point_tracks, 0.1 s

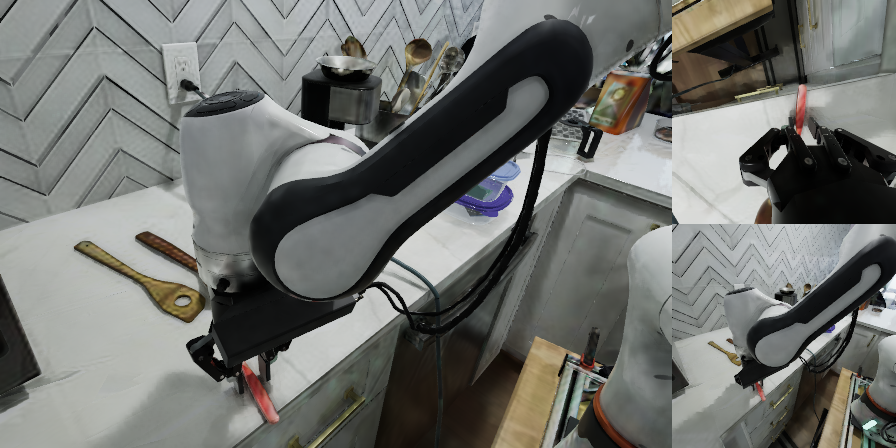R -107 193 536, -4 86 52, -83 26 -50, 32. Camera 471, 7 -85 -53
0: (244.8, 304.7, 0.474)
1: (270.4, 367.5, 0.549)
2: (232.3, 385.8, 0.523)

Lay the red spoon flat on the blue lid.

0: (247.1, 308.8, 0.480)
1: (270.1, 369.7, 0.556)
2: (232.9, 387.6, 0.530)
